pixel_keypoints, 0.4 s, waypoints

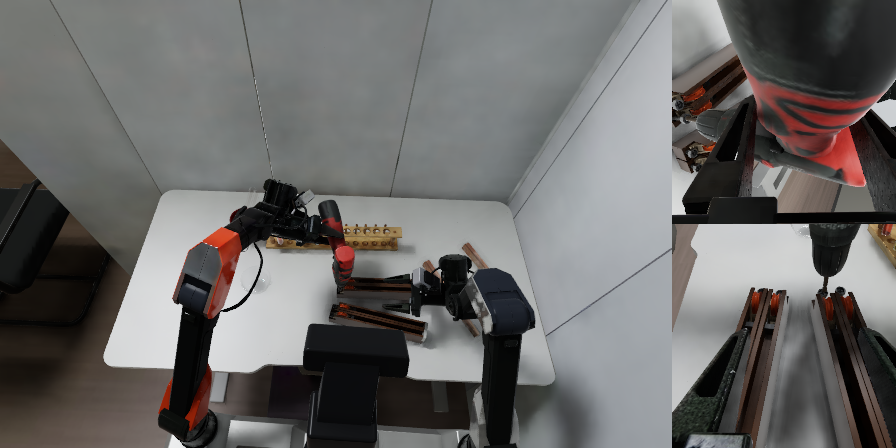R 134 180 1001, -97 3 25, 12 -83 55, 64. L -3 38 971, 89 24 40, 46 -32 -83, 52. Camera 1042, 1 -56 -83

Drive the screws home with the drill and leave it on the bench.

R598604500550628498552579502 L456513517500527538494532503
